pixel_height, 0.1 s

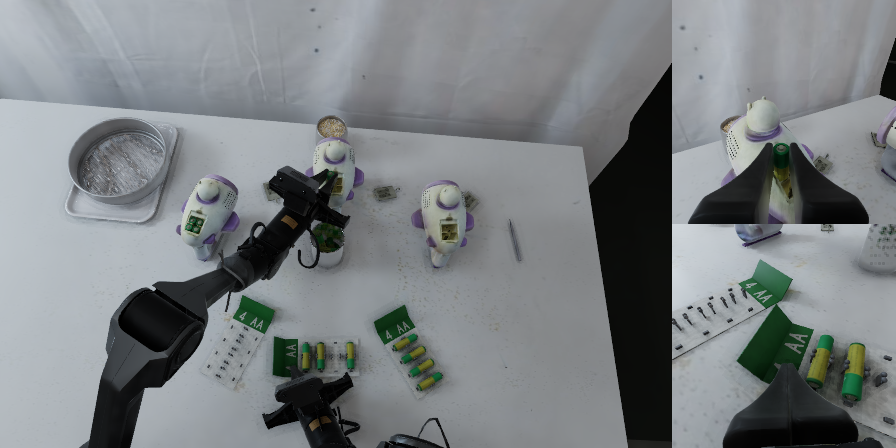R -52 991 201, -36 54 76, 90 -1 44, 0. L 4 849 538, 51 18 84, 85 0 -52, 13. Camera 1003, 2 89 46, 100 -2 0

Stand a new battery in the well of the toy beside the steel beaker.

R297376006498499498500 L328180150498500501487
